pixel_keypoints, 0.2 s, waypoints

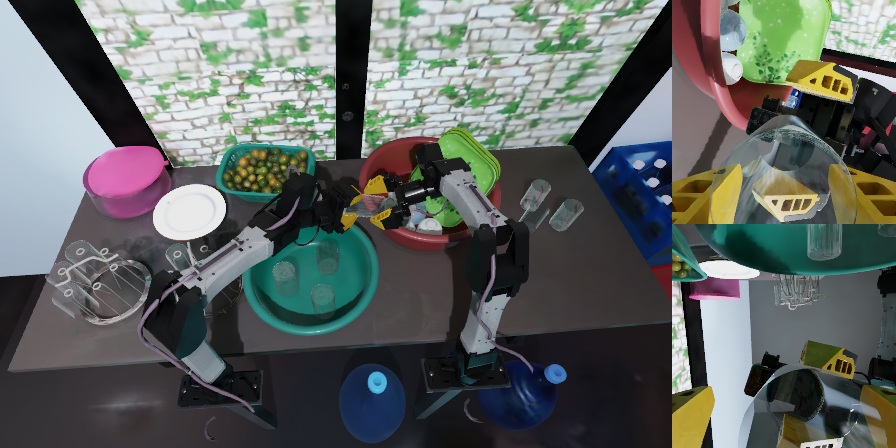R 92 -48 921, -94 27 22, 10 81 -57, 87. L 47 -43 893, 81 -17 56, 22 -80 -56, 51. Camera 995, -3 -57 -82

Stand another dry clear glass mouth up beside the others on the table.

R581455495532454496537499497 L478485500520467513517481488
